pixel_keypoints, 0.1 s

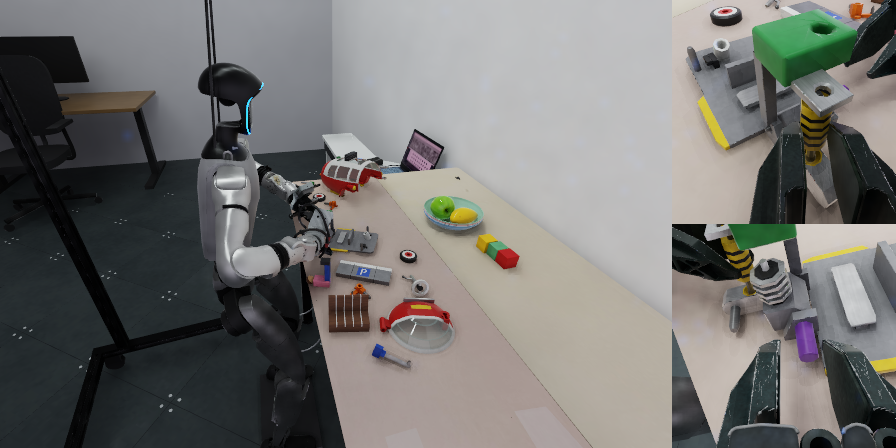R -38 42 966, 22 -10 97, 93 31 -18, 21. L -54 -7 1039, 64 61 -46, -74 35 -57, 13. Camera 587, 0 -85 -53

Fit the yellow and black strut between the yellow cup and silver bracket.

R475532500479517501495526499 L460462499477499495489491503
